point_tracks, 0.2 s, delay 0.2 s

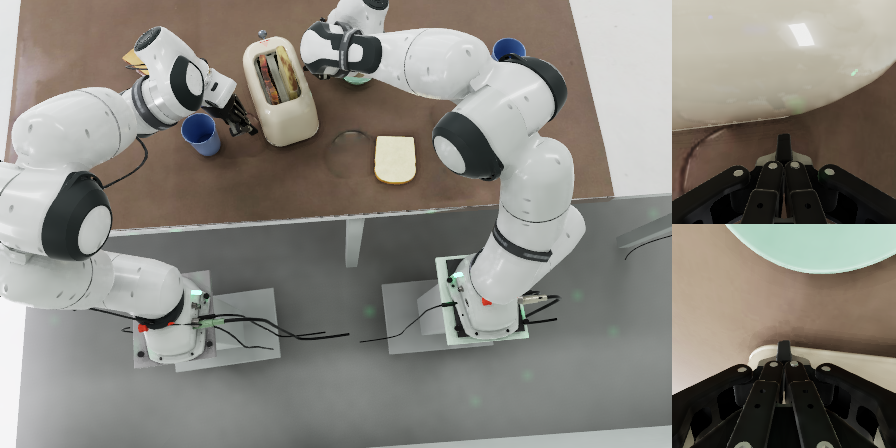R -73 -413 1259, -43 12 90, 22 98 -2, 0. L -212 -236 1208, 45 37 81, 20 85 -49, 0. Camera 1145, -1 -27 -96
0: (327.0, 46.9, 1.152)
1: (307.4, 63.6, 1.259)
2: (309.1, 71.1, 1.259)
10: (221.3, 103.6, 1.110)
11: (252.6, 133.7, 1.203)
12: (251.6, 127.7, 1.213)

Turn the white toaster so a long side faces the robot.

0: (315.5, 38.0, 1.134)
1: (295.5, 57.9, 1.240)
2: (297.9, 65.1, 1.239)
10: (232.1, 99.6, 1.094)
11: (263.9, 128.5, 1.188)
12: (262.0, 122.8, 1.198)
